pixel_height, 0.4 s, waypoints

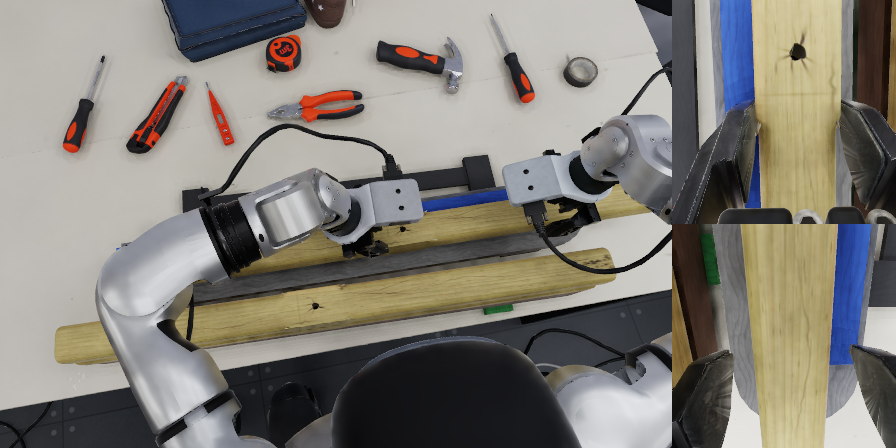R 270 581 206, -16 99 -4, -16 2 99, 65. L 58 586 173, 49 87 5, 15 -3 -99, 43. Camera 682, 0 95 30, 100 0 0

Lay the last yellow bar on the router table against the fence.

R473219102500499501501 L319243097501500500457
